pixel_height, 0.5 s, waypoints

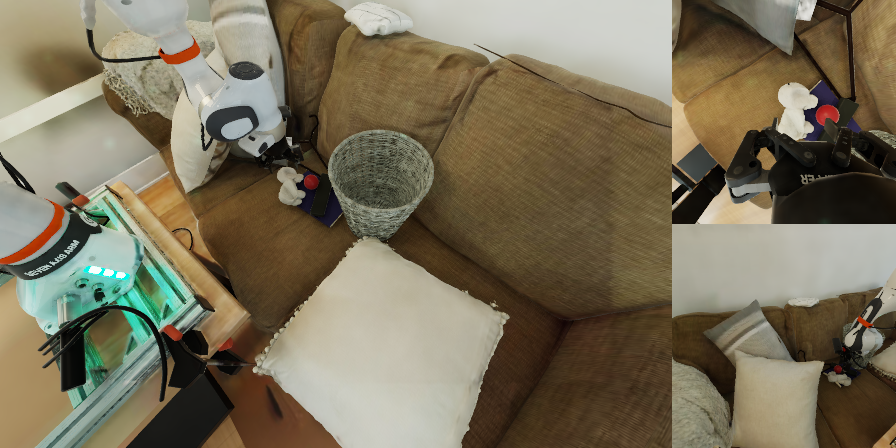R -237 591 557, -7 99 12, 99 5 16, 83. Camera 719, -9 87 49, 99 10 0

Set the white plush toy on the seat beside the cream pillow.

R289188038499499500499
